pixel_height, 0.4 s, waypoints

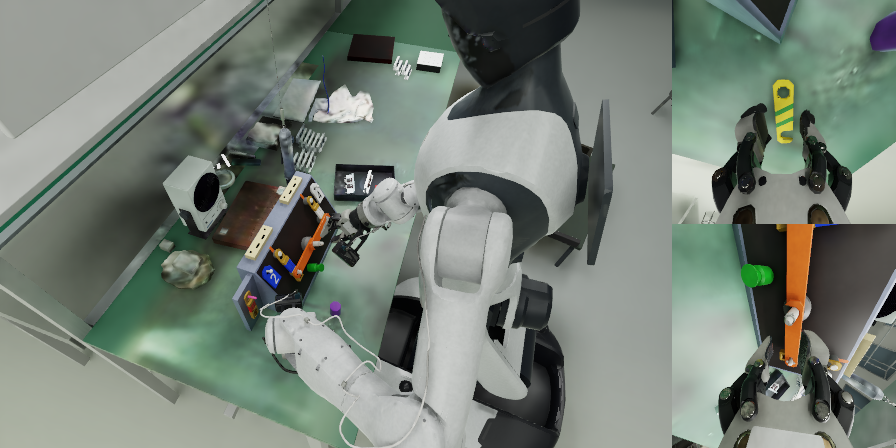R -24 863 636, -69 72 8, -69 -68 25, 36. L -98 975 354, -4 97 25, 99 0 13, 43. Camera 995, 0 79 62, 100 0 0

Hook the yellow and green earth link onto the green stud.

R328236132500500500501 L300347011500500500501
